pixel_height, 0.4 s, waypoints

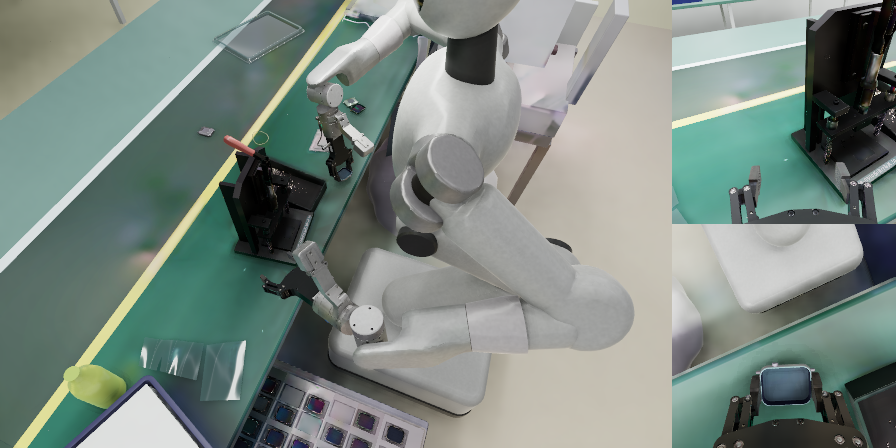R 21 891 820, 21 96 -20, -69 0 -73, 47. L -122 750 410, -71 27 65, 67 1 74, 71. Camera 1249, 0 82 57, 100 0 0

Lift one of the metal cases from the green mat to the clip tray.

R342175347501500500513 L300257473490530493500
